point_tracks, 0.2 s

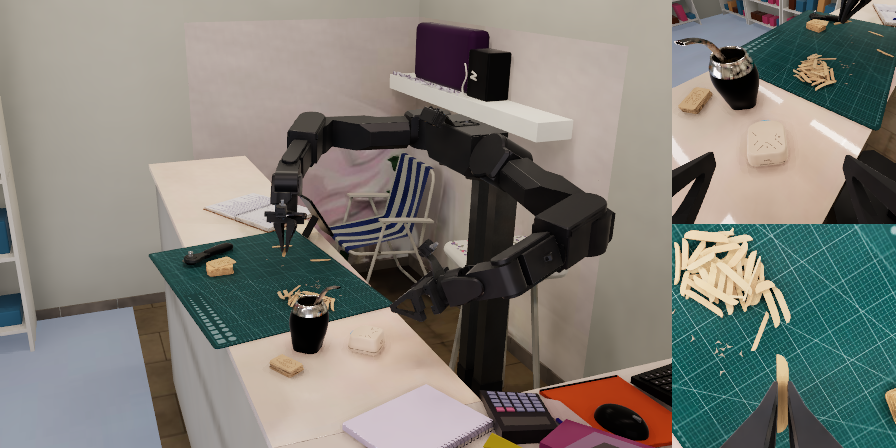R -131 60 1800, -4 100 -4, -100 -4 6, 7. L 146 153 1465, -78 25 58, 50 -30 81, 99. Camera 772, 0 -94 -34
0: (286.5, 200.6, 1.804)
1: (289.9, 247.9, 1.799)
2: (279.3, 247.5, 1.800)
10: (457.3, 286.5, 1.396)
11: (418.2, 287.2, 1.514)
12: (393.8, 309.3, 1.417)

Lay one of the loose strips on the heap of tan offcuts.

0: (292.0, 208.1, 1.783)
1: (294.6, 255.9, 1.779)
2: (286.0, 255.7, 1.780)
10: (457.4, 286.6, 1.396)
11: (418.3, 287.2, 1.514)
12: (393.7, 309.5, 1.416)
